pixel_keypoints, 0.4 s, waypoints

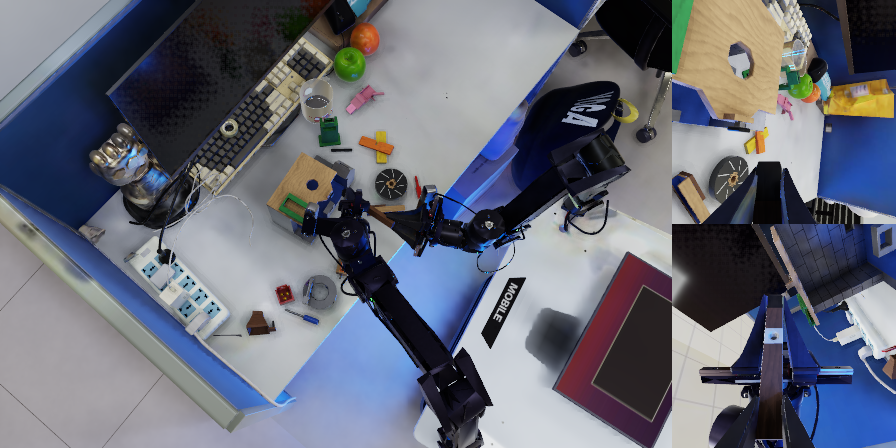R 112 -7 1198, -98 -22 0, -15 68 72, 15. L 25 -59 1228, -11 -74 66, 16 -67 -72, 15. Camera 1332, 0 -27 -96

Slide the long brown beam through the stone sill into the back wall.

R612515499556490503554501495 L519523500514445496510470504
